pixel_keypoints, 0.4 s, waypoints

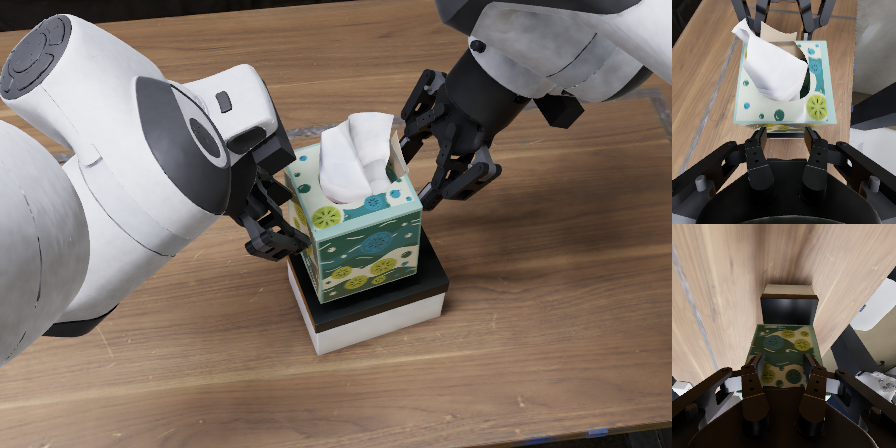R 81 -49 843, -48 62 62, 34 79 -52, 51. L -50 -6 817, 46 32 82, 34 80 -50, 51. Camera 879, 0 -56 -83

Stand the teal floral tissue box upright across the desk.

R642314484562406485586479486 L386418486468531485447453485
